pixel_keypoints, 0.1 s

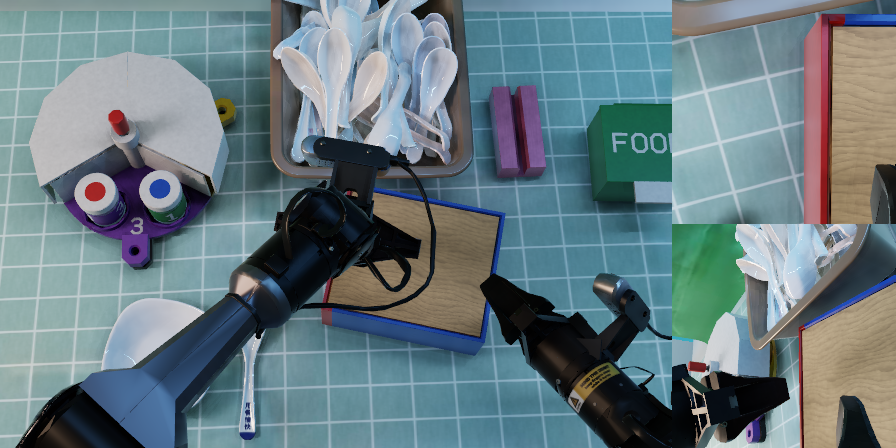R 169 69 915, -51 -59 63, 50 39 77, 29. L 19 13 968, 11 5 99, 98 19 -11, 0. Camera 1034, 0 -33 -94

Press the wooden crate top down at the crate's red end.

R747726500657589498676616502 L507512502526522502508517502
